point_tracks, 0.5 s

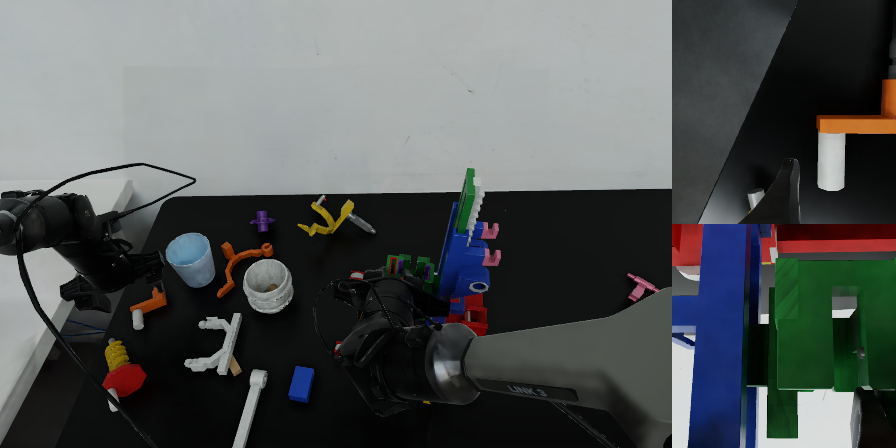R 80 77 588, 19 -25 95, -98 -12 16, 23. L -332 113 683, 1 54 84, 91 -35 21, 78. Camera 635, -4 -68 -73
0: (387.0, 318.4, 0.474)
1: (408.3, 280.6, 0.584)
2: (377.8, 276.3, 0.591)
10: (97.2, 258.4, 0.583)
11: (163.2, 281.7, 0.694)
12: (102.7, 304.7, 0.673)

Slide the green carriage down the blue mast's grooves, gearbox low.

0: (386.9, 327.7, 0.486)
1: (399.4, 288.0, 0.599)
2: (385.5, 286.0, 0.602)
10: (97.1, 258.5, 0.582)
11: (163.5, 281.7, 0.694)
12: (102.3, 304.8, 0.673)
